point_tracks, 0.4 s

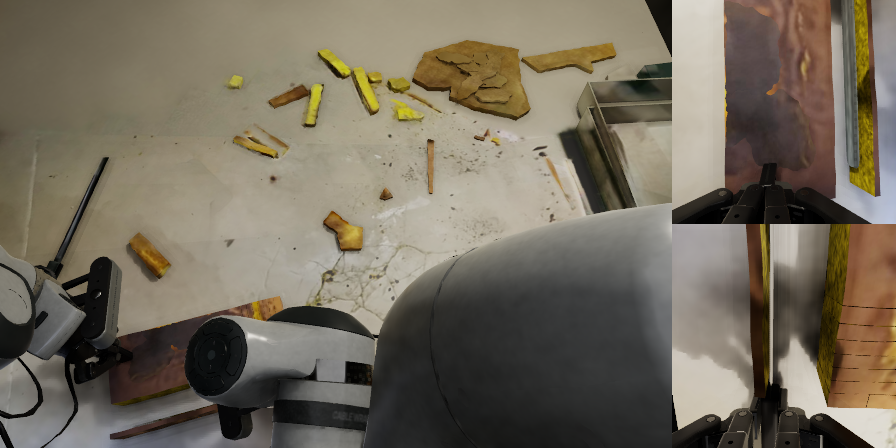R -38 251 711, 20 38 90, -28 -86 42, 17. L -338 209 692, 25 56 79, 22 76 -61, 0. Camera 772, 0 -43 -90
0: (291.2, 373.1, 0.603)
1: (315.8, 389.9, 0.703)
2: (309.8, 366.8, 0.719)
10: (66.8, 327.4, 0.597)
11: (122.2, 362.0, 0.686)
12: (123.1, 349.8, 0.698)

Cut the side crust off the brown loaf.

0: (308.0, 357.6, 0.549)
1: (330.4, 372.2, 0.654)
2: (326.6, 358.7, 0.662)
